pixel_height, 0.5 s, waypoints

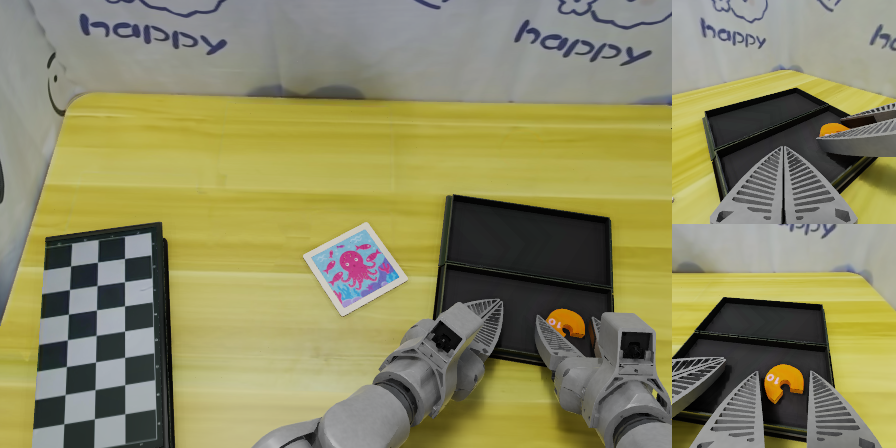R 309 841 335, 3 67 74, 100 0 -4, 62. L 214 843 362, 61 46 65, 72 0 -69, 0. Camera 861, 0 86 51, 100 0 0

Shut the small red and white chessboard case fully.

R579311048499501500501 L492311014499500501500
